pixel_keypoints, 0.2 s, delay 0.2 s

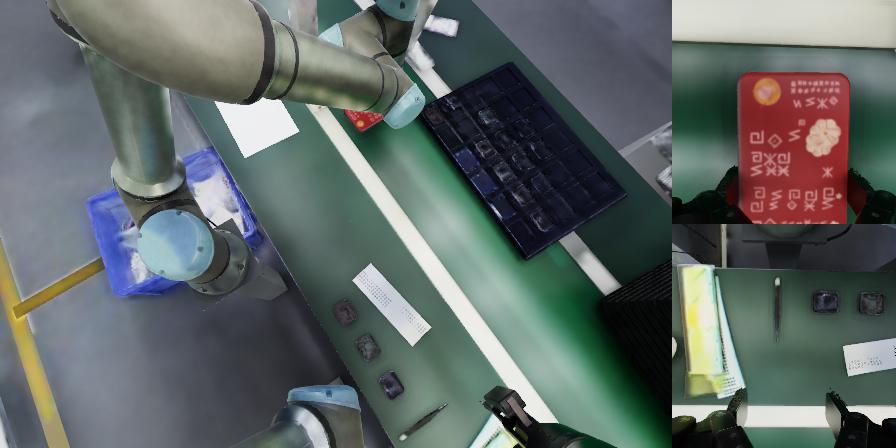R 252 298 478, 0 27 96, -54 -81 22, 66. L 111 -314 865, 0 26 96, -56 -80 22, 83. Camera 765, 0 -27 -96

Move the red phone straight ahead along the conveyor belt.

R722850500688842499649756501 L546285515528309514552353512
